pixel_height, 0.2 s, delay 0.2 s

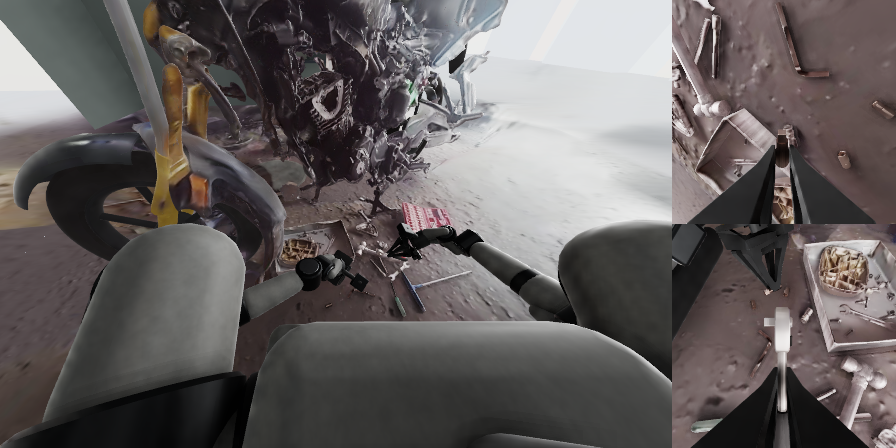R 195 558 396, -81 57 -11, -14 -1 99, 7. L 26 616 355, 24 92 30, -57 39 -73, 11. Base. Camera 750, 0 71 70, 100 0 0

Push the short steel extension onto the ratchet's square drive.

R390254193500500500493 L351273156514522481489 B500500500
